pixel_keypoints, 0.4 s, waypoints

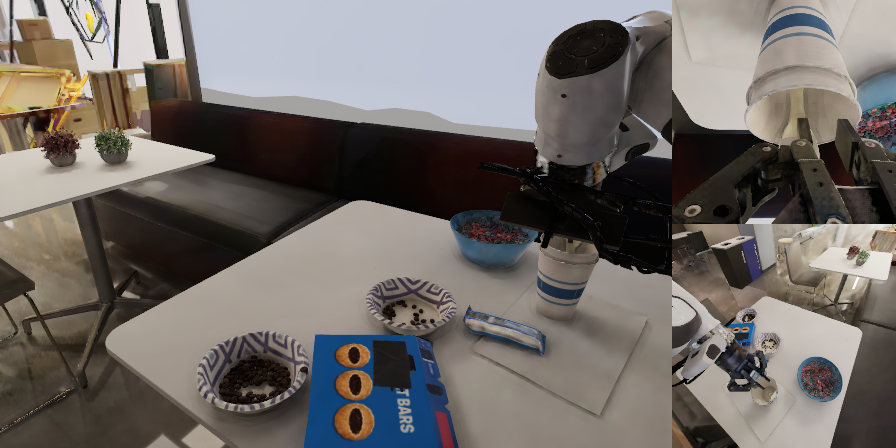R 359 12 677, 35 52 78, -81 -25 53, 24. Camera 445, -1 -91 -41

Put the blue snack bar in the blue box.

R739402421747488437690492427
